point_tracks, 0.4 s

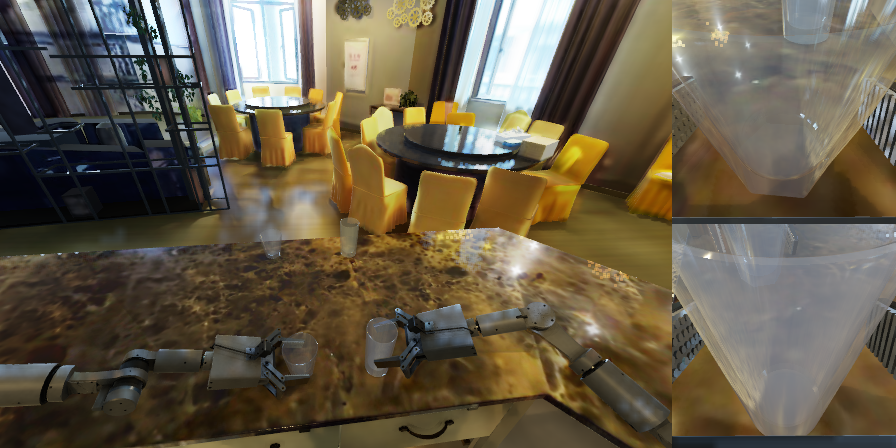R 90 271 615, -90 31 31, 11 -53 84, 79. L -72 312 628, 91 18 37, 23 53 -82, 78. Base. Camera 640, 1 -84 -54
0: (430.0, 335.2, 0.577)
1: (376.5, 366.3, 0.573)
2: (375.9, 326.3, 0.656)
10: (250.8, 360.8, 0.583)
11: (307.8, 381.9, 0.588)
12: (302.0, 341.9, 0.668)
base: (0.000, 0.000, 0.000)

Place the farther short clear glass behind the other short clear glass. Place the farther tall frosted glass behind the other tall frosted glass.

0: (458.1, 328.9, 0.559)
1: (402.7, 361.0, 0.554)
2: (398.7, 319.7, 0.638)
10: (224.1, 359.0, 0.565)
11: (283.2, 381.0, 0.568)
12: (280.1, 339.1, 0.650)
